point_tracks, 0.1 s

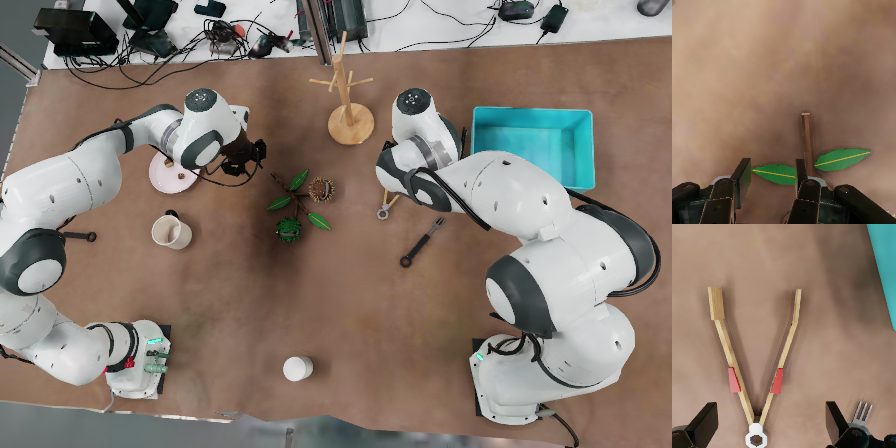R 204 -156 1178, 15 24 96, 91 34 -23, 89. L -244 -164 1244, 15 29 95, 82 -57 5, 41. Camera 1247, -14 -27 -95
0: (409.7, 150.8, 1.063)
1: (390.6, 162.4, 1.191)
2: (427.4, 174.5, 1.166)
10: (238.8, 150.2, 1.130)
11: (262.1, 163.0, 1.245)
12: (245.1, 174.5, 1.242)

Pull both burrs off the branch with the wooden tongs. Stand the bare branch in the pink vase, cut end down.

0: (400.8, 157.1, 1.096)
1: (383.8, 166.8, 1.224)
2: (419.1, 179.5, 1.198)
10: (252.6, 152.7, 1.150)
11: (273.6, 164.1, 1.266)
12: (257.7, 176.2, 1.262)
